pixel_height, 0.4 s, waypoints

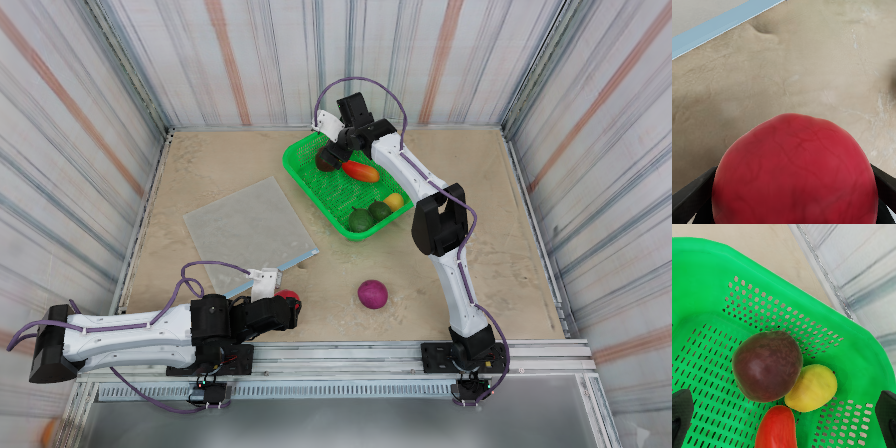R -12 798 715, -42 72 55, 47 -35 81, 96. L -124 864 272, 36 79 50, 93 -34 -13, 72. Camera 956, 0 87 49, 100 0 0

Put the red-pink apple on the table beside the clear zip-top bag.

R330153092499501500501 L286309061500500500496
